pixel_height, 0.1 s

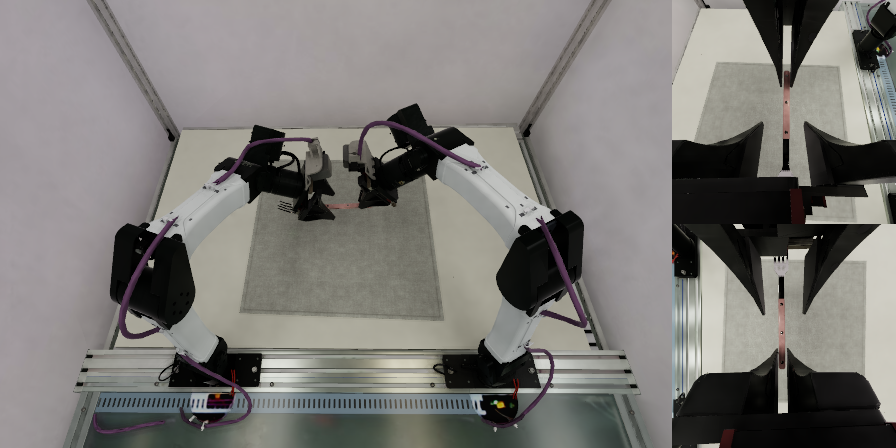R 45 659 446, -76 65 0, 0 1 100, 10. L -28 669 450, 91 42 2, 2 1 -100, 60. Camera 852, -2 86 51, 100 2 0

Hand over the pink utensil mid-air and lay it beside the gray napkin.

R363202195499500501490 L331205185498502498460
